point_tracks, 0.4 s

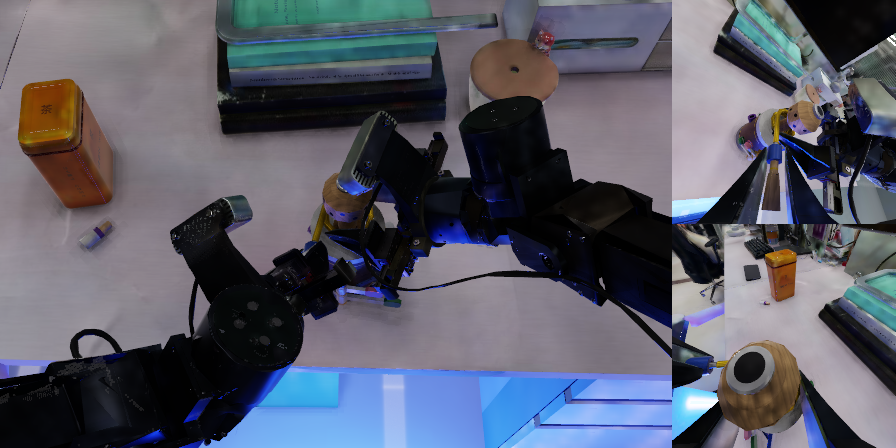R 12 -9 638, -80 0 60, 35 -81 47, 50. L -23 30 588, 35 -51 79, 72 -39 -57, 14. Camera 682, -1 -48 -88
0: (462.3, 213.7, 0.566)
1: (335.8, 244.9, 0.622)
2: (360.6, 186.8, 0.655)
10: (248.8, 346.8, 0.493)
11: (323.4, 251.0, 0.578)
12: (296.4, 264.9, 0.598)

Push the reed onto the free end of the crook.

0: (461.8, 214.4, 0.566)
1: (336.3, 243.8, 0.622)
2: (357.8, 191.6, 0.652)
10: (249.3, 345.1, 0.494)
11: (327.9, 247.8, 0.576)
12: (292.5, 266.0, 0.602)
